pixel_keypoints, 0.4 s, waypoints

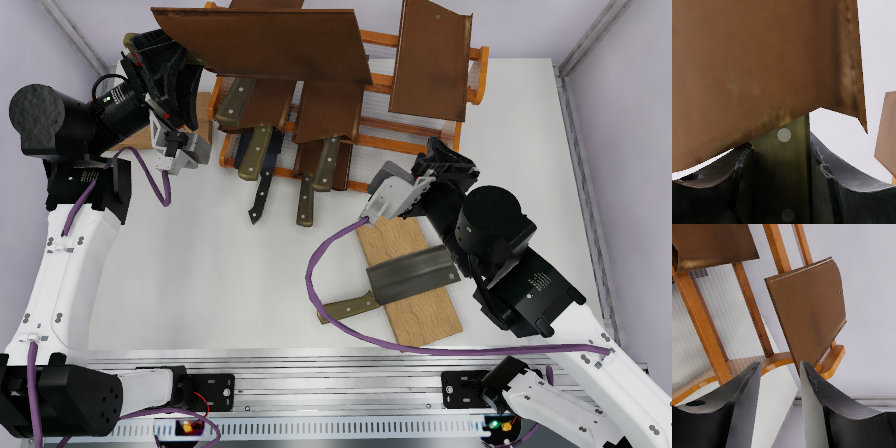R 131 -106 610, -39 -79 47, 42 -61 -67, 30. L -176 -233 534, 86 -51 0, 16 25 95, 31. Camera 885, 1 -31 -95

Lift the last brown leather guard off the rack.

R603512557586413543601388527 L276301499358230472350214528
